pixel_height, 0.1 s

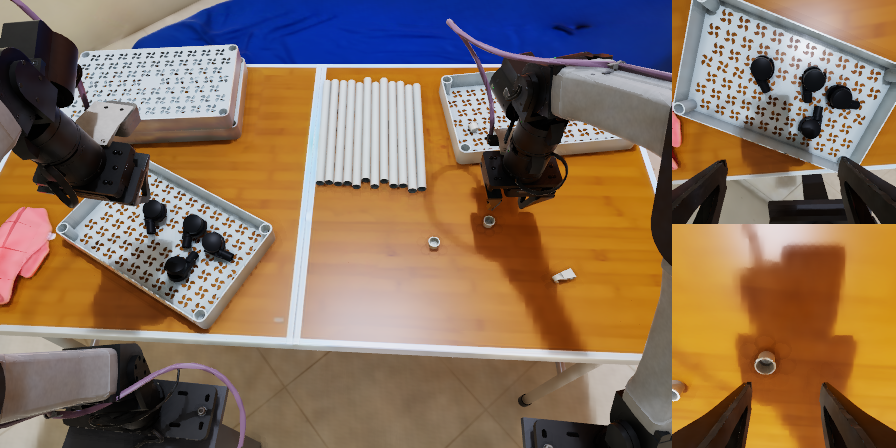R 239 648 402, 0 100 -5, 100 0 1, 44. L -318 512 352, -2 98 21, 99 6 -16, 70. Camera 704, -4 87 50, 100 5 0

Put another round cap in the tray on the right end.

R499205050505502500501 L117191193500500500501
